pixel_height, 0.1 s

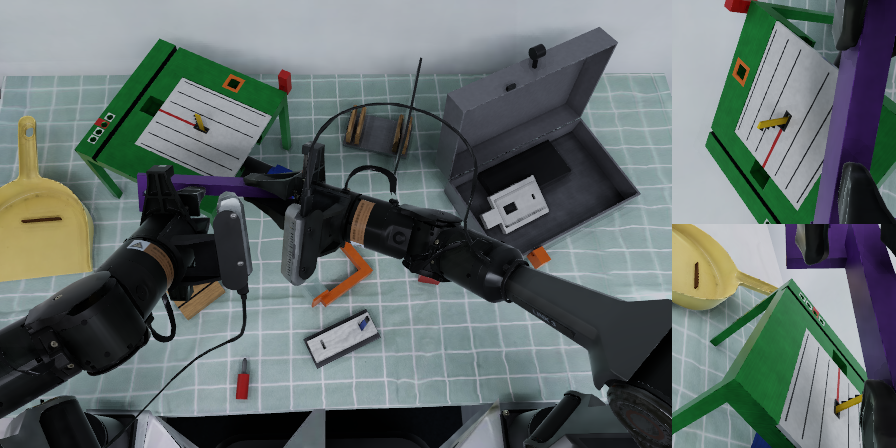R -79 589 281, -90 22 38, 9 -75 65, 14. L -142 568 244, 13 68 73, 6 73 -69, 31. Camera 847, 3 93 37, 100 -3 0

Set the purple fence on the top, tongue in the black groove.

R259132275495528505486 L157190315489470479499
